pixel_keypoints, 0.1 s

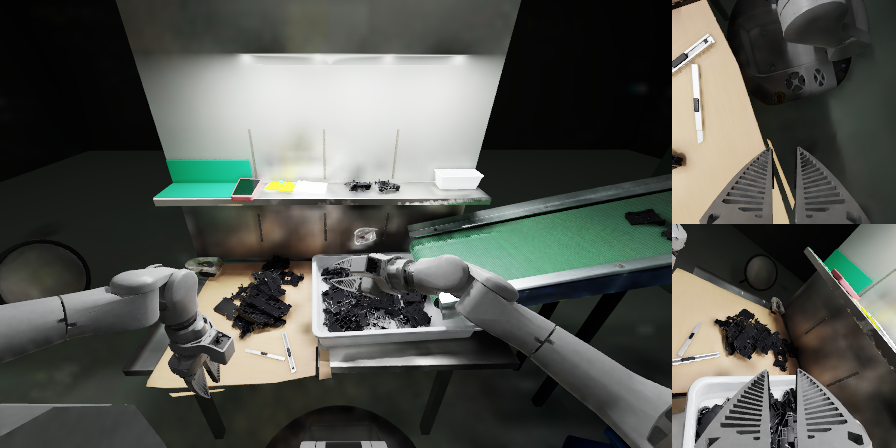R 5 138 756, -65 12 75, 20 -93 32, 35. L -315 404 678, -1 86 50, -24 49 -84, 29. Base. Camera 759, 0 -86 -51

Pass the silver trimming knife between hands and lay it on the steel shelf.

R533575500500590498504558502 L363696500368758495382724505 B509495500
